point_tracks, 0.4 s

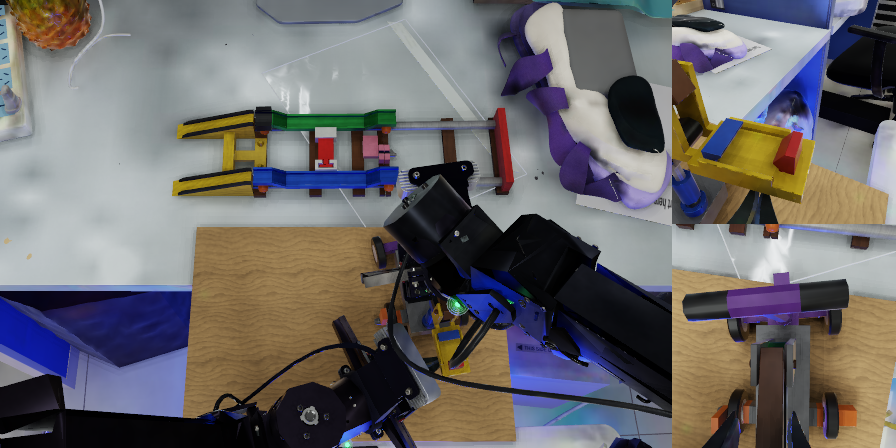R 101 38 764, -10 -5 99, 98 -15 10, 20. L 105 146 759, 85 -33 41, 47 82 -32, 0. Camera 855, 1 -37 -93
0: (462.6, 272.7, 0.645)
1: (412.6, 262.6, 0.762)
2: (449.6, 256.8, 0.766)
10: (339.0, 412.5, 0.709)
11: (440.5, 371.3, 0.756)
12: (430.7, 354.6, 0.762)

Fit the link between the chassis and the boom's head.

0: (479.1, 281.9, 0.608)
1: (423.7, 266.0, 0.725)
2: (462.4, 258.7, 0.729)
10: (338.9, 412.4, 0.709)
11: (440.5, 371.3, 0.756)
12: (430.7, 354.5, 0.762)
